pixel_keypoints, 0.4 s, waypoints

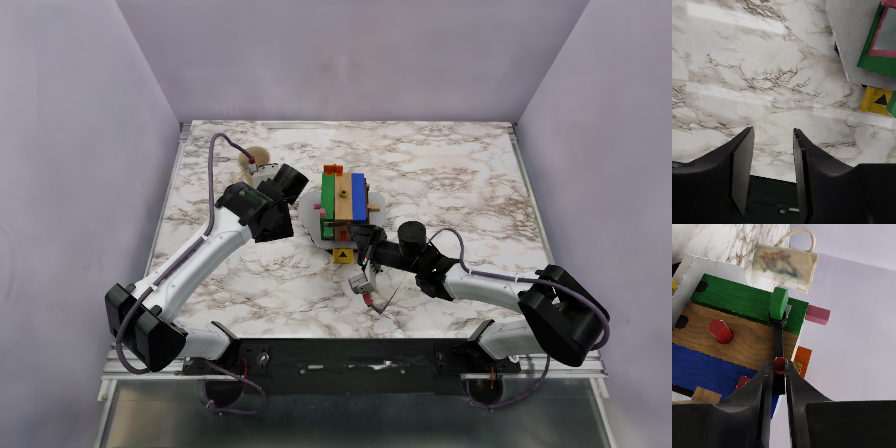R 38 17 909, -87 -19 45, -32 -47 -82, 11. L -142 19 858, -12 -1 99, 98 -18 12, 31. Camera 951, 1 -50 -87

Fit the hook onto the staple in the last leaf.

R550515462507505473504499480 L437515500449509500429515500
